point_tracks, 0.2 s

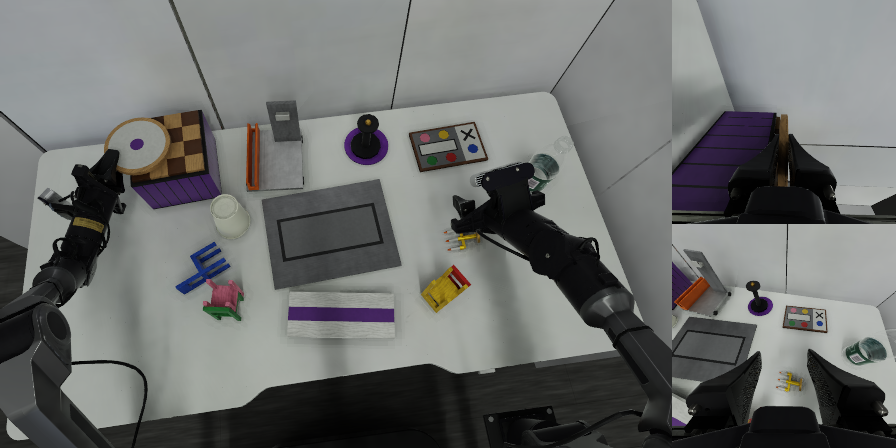R 238 -47 754, -23 -40 89, 94 -31 11, 58. L -423 -124 834, 13 -92 38, 1 -38 -93, 10. Camera 860, 0 -37 -93
0: (516.4, 224.1, 0.647)
1: (453.9, 203.3, 0.749)
2: (495.2, 189.5, 0.758)
10: (92.0, 216.0, 0.789)
11: (109.7, 154.4, 0.820)
12: (117.1, 162.7, 0.848)

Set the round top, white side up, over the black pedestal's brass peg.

0: (516.5, 224.0, 0.647)
1: (453.7, 203.3, 0.749)
2: (495.4, 189.4, 0.758)
10: (84.2, 210.7, 0.762)
11: (104.3, 148.4, 0.797)
12: (109.5, 154.1, 0.816)
